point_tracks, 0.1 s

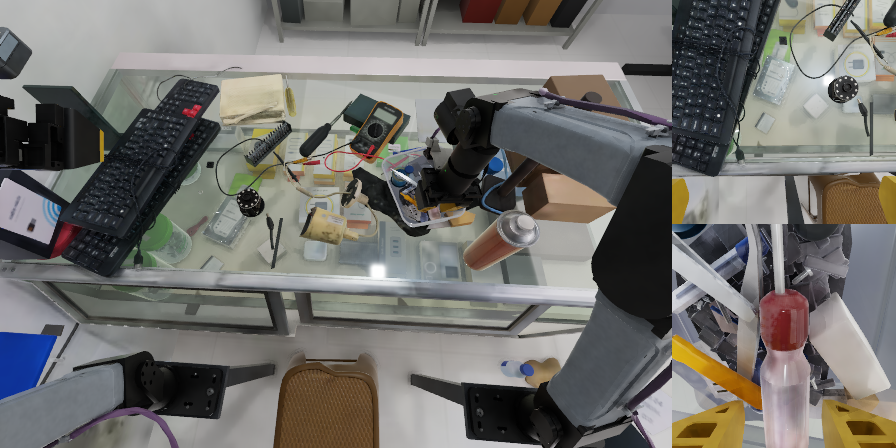R 205 -37 608, -10 47 88, 99 -2 12, 35. L -331 -90 339, 5 -6 100, 100 3 -5, 93. Camera 585, -2 -42 -91
0: (461.0, 169.7, 0.503)
1: (421.1, 206.2, 0.604)
2: (446.0, 206.0, 0.611)
10: (-111.0, 113.7, 0.219)
11: (98.6, 147.7, 0.336)
12: (7.1, 146.1, 0.342)

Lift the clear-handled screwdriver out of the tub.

0: (461.0, 169.6, 0.503)
1: (422.4, 206.2, 0.605)
2: (444.6, 206.0, 0.611)
